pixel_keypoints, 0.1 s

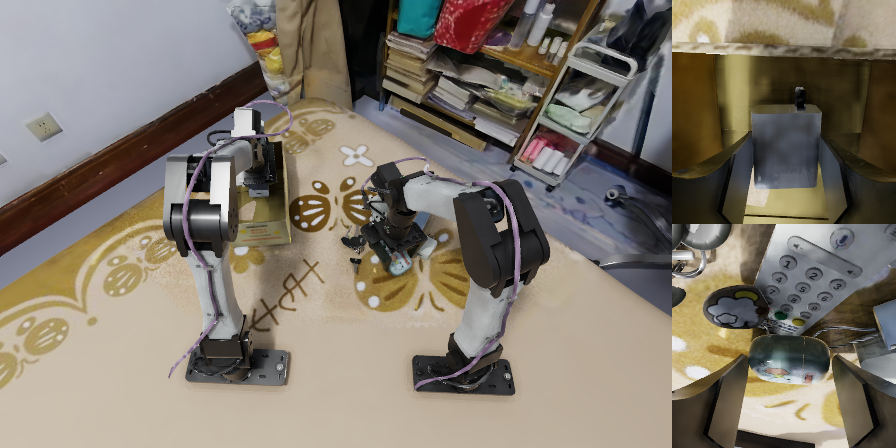R 147 84 928, -5 50 86, 86 -41 29, 69. L -205 -115 1018, -8 -2 100, 99 -8 8, 52. Camera 846, 1 -55 -83

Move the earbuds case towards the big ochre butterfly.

R571523511547570510574548508 L419431517431436513419437517
